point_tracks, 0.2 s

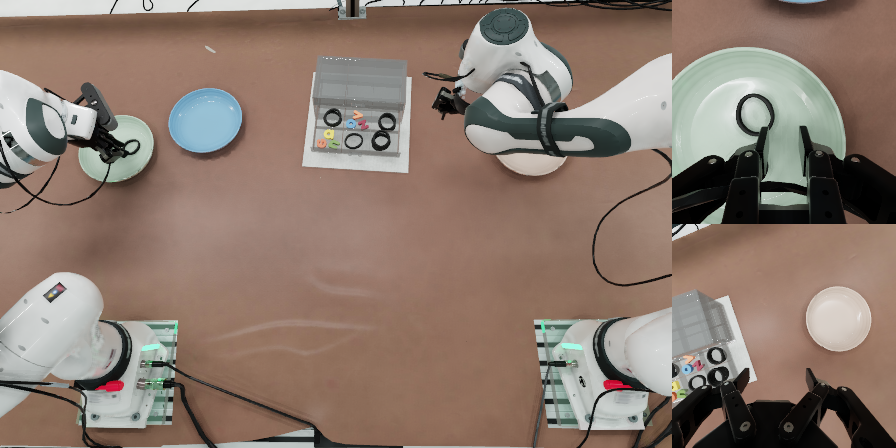R 289 -228 995, 11 17 98, 90 39 -17, 88. L -552 -192 1120, 24 16 96, 54 80 -27, 28. Camera 1046, -3 -32 -95
0: (473.3, 100.0, 0.877)
1: (440.3, 115.4, 1.004)
2: (485.6, 132.3, 0.986)
10: (84.0, 132.3, 1.005)
11: (124.7, 156.4, 1.113)
12: (117.0, 142.2, 1.126)

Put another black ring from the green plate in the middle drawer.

0: (473.2, 100.0, 0.877)
1: (440.2, 115.3, 1.004)
2: (485.6, 132.2, 0.986)
10: (76.3, 134.7, 1.015)
11: (117.8, 159.5, 1.121)
12: (111.2, 145.2, 1.136)
